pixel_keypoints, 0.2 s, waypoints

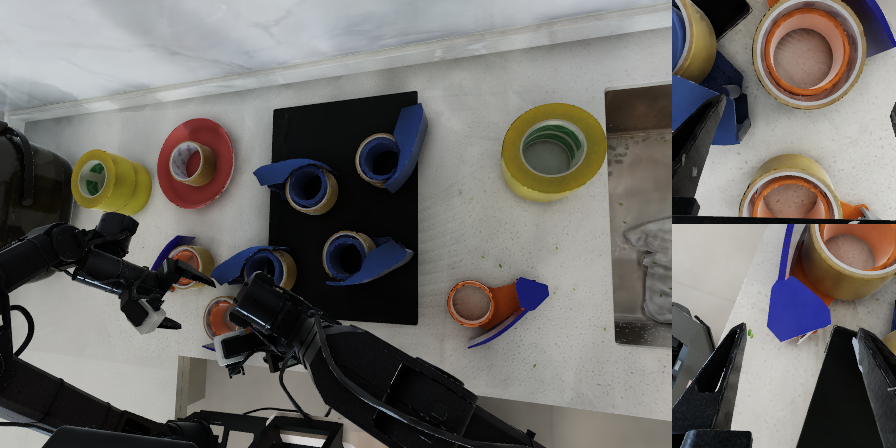R -128 198 705, -47 31 83, -27 -94 20, 65. L -268 147 747, 67 44 60, -62 77 14, 100. Camera 719, -34 -10 -93

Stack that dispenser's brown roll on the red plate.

R453659501435707500422630501 L304580518340653517383590509
